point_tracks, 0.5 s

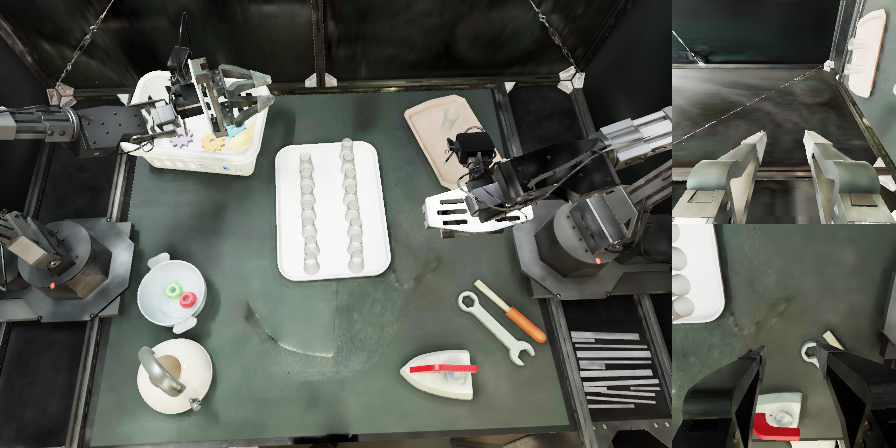R 202 9 732, -2 25 97, 100 -7 4, 45. L -116 -222 743, 93 -33 15, 0 41 91, 46. Camera 842, 0 -41 -91
0: (484.8, 209.0, 0.616)
1: (440.1, 230.9, 0.731)
2: (479.4, 228.1, 0.733)
10: (194.9, 110.9, 0.725)
11: (268.5, 103.0, 0.773)
12: (263.0, 75.8, 0.713)

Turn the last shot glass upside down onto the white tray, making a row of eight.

done
